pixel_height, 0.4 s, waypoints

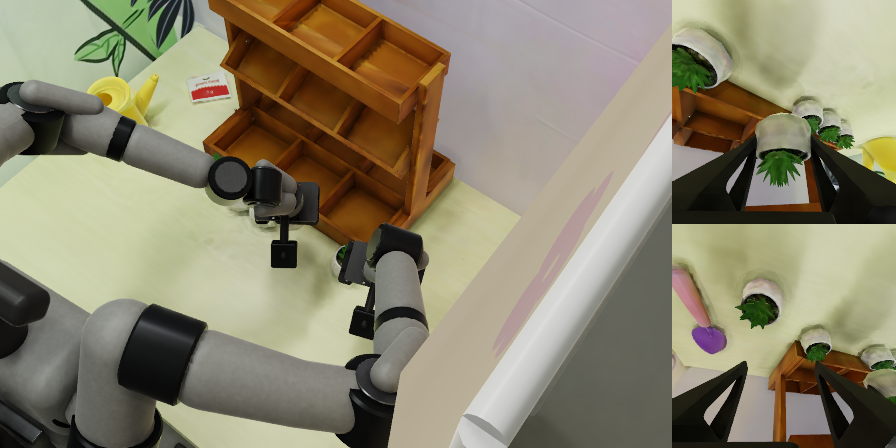R 81 1155 627, 10 94 31, -95 0 30, 80. L -78 1159 762, 1 92 39, -100 0 3, 58. Camera 1275, 0 84 54, 100 0 0

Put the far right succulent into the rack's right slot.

R398301110500537500501 L290211116500500500486
